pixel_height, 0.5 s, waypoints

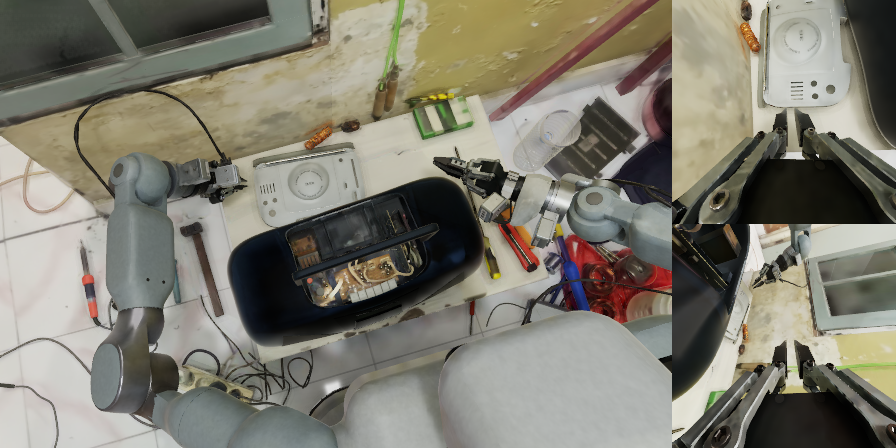R 200 903 355, -90 16 41, -9 -98 19, 12. L -215 1112 382, 48 84 26, 20 18 -96, 11. Camera 1192, 0 97 25, 100 0 0

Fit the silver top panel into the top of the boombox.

R409136231441515475499 L242183081500499500501
